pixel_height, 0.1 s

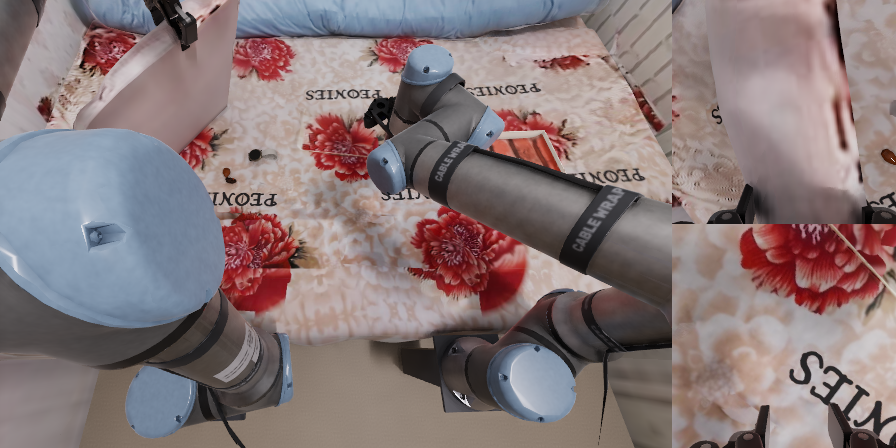R 157 610 419, 0 100 0, 77 0 63, 43. L -337 376 603, -31 92 25, 72 39 -58, 63. Camera 739, 2 91 41, 100 -2 0

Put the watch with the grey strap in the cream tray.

R387173128500498500501 L173036361499500500460
